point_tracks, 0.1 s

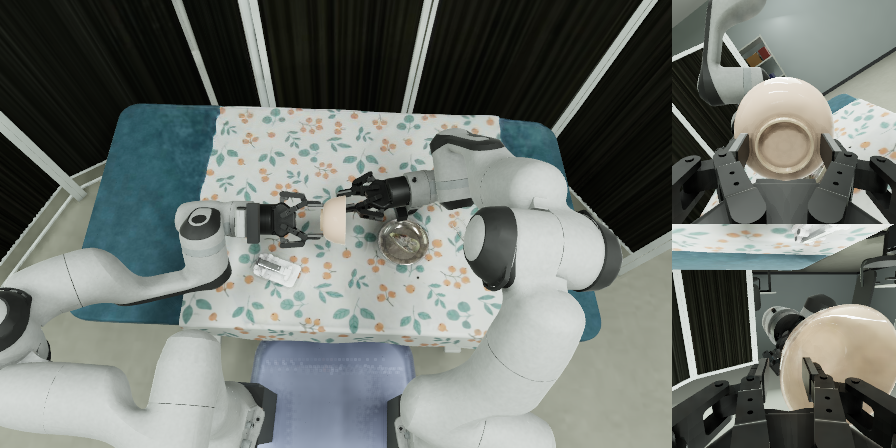R 23 -57 1073, -98 17 -7, 19 88 -43, 30. L -43 -9 1046, 100 1 -1, -1 99 14, 63. Camera 1144, 0 -43 -90
0: (392.7, 192.9, 1.082)
1: (343.4, 192.4, 1.084)
2: (347.4, 209.8, 1.062)
10: (268.3, 219.5, 1.047)
11: (317.9, 237.2, 1.052)
12: (318.2, 203.0, 1.040)

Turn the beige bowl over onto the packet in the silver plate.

0: (414.0, 190.4, 1.075)
1: (364.4, 189.7, 1.086)
2: (367.9, 206.8, 1.063)
10: (268.2, 219.4, 1.047)
11: (317.9, 233.4, 1.051)
12: (318.1, 206.7, 1.042)
